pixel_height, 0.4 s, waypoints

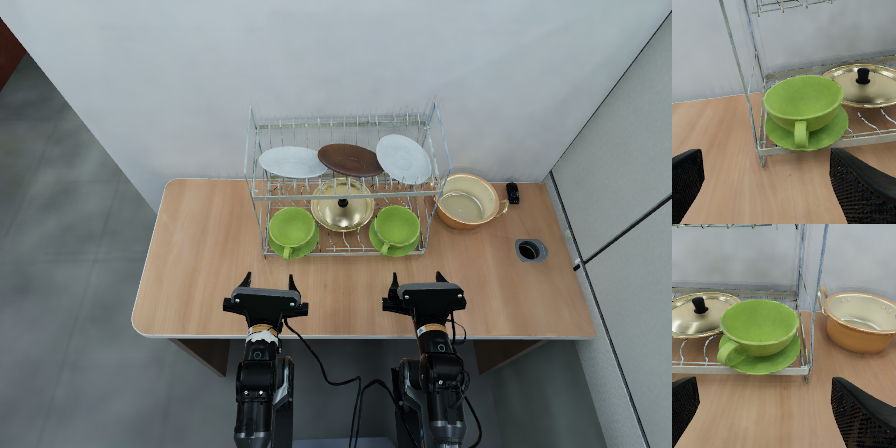R 182 786 332, -1 38 93, 100 -1 2, 88. L -129 786 325, -2 34 94, 99 12 -2, 82. Camera 936, 1 86 51, 100 -1 0

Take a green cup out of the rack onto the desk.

R408221255484488490465 L279261145444507495457
